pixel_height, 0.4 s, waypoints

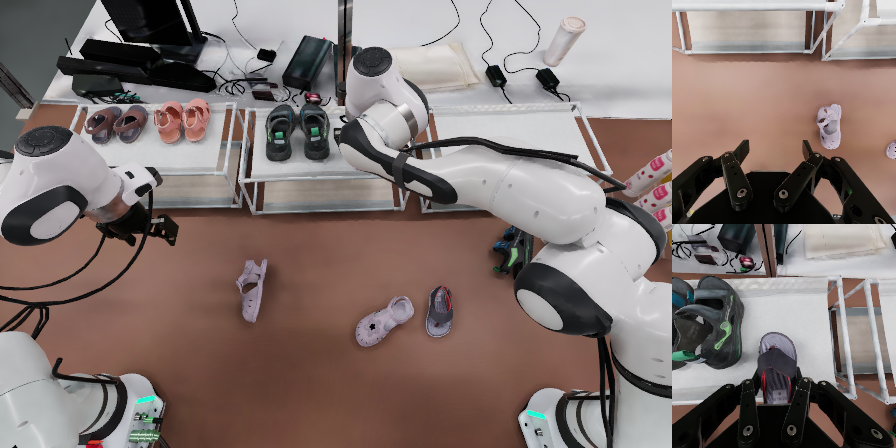R 61 774 623, 0 97 26, 100 -1 3, 56. L -421 760 342, 0 100 0, 100 0 1, 83. Camera 1012, 0 89 46, 100 0 0

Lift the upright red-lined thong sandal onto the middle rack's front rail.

R359150234500500501460 L154243253500501501501
